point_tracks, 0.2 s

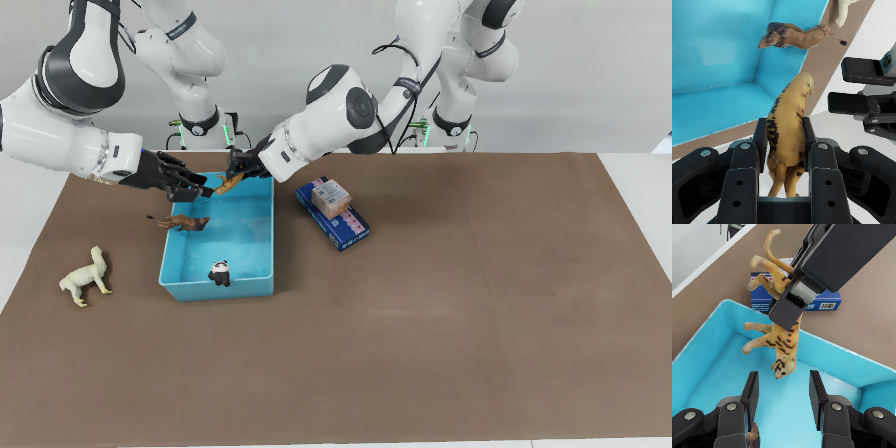R -278 -79 840, 64 18 75, 49 66 -57, 41. L -215 -108 861, -75 23 63, -66 -9 -75, 28. Camera 873, 3 -59 -81
0: (147.2, 170.6, 0.750)
1: (199.6, 177.7, 0.858)
2: (208.2, 195.3, 0.823)
10: (272.3, 155.2, 0.786)
11: (226.8, 172.0, 0.843)
12: (245.5, 176.0, 0.879)

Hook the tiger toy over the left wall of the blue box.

0: (135.5, 168.6, 0.731)
1: (189.2, 176.0, 0.841)
2: (198.4, 194.0, 0.807)
10: (272.2, 155.2, 0.786)
11: (232.4, 173.2, 0.853)
12: (240.3, 174.9, 0.868)
